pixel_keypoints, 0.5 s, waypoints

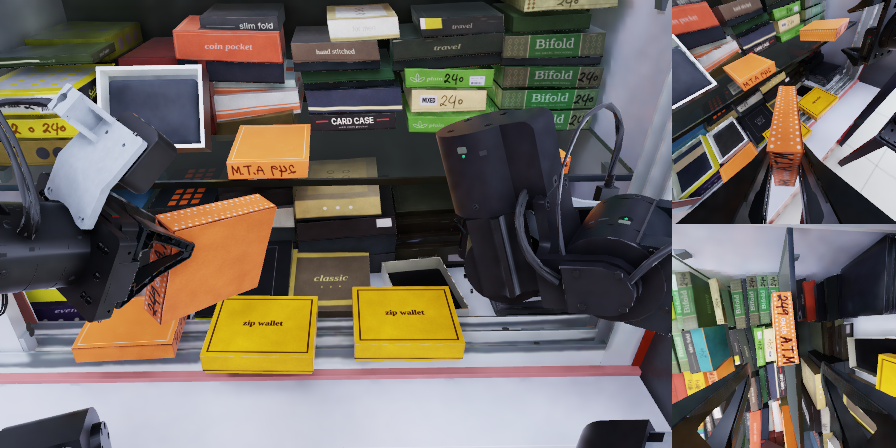R 172 -42 515, 28 -38 88, -4 91 41, 75. L -141 14 420, 51 -1 86, 76 48 -44, 28. Camera 495, -1 -85 -52

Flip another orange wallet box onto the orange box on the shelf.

R668506500675367498658504502 L177410484342378485327320417
